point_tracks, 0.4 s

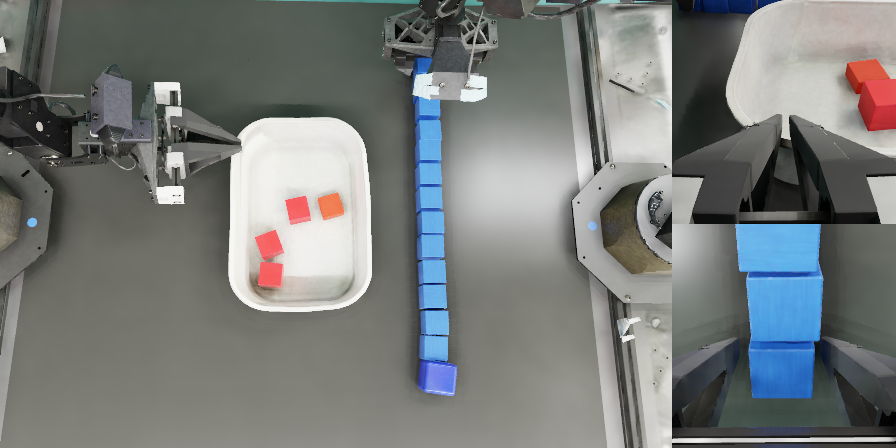R 138 -237 727, -3 21 98, -100 -1 -2, 43. L -141 -106 632, 96 -3 29, 10 97 -21, 0. Camera 677, 4 -21 -98
0: (445.9, 19.7, 0.610)
1: (446.5, 69.8, 0.728)
2: (405.7, 68.9, 0.726)
10: (132.2, 143.2, 0.598)
11: (230.1, 151.6, 0.630)
12: (229.3, 137.6, 0.634)

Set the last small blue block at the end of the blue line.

0: (445.6, 15.8, 0.599)
1: (446.8, 67.1, 0.717)
2: (404.3, 66.5, 0.715)
10: (129.2, 141.6, 0.588)
11: (228.4, 152.0, 0.623)
12: (227.8, 137.7, 0.627)
